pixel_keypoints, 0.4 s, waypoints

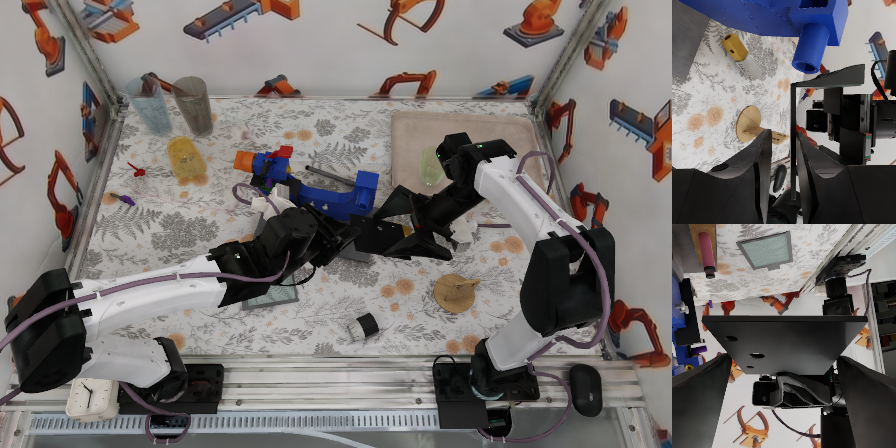R 96 19 866, -65 54 53, 13 77 -63, 86. L 24 16 850, 53 -40 75, 44 -62 -65, 19. Camera 954, 2 -49 -87

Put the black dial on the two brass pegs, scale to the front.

R599461500547495485555535515 L479550506520496505512513502
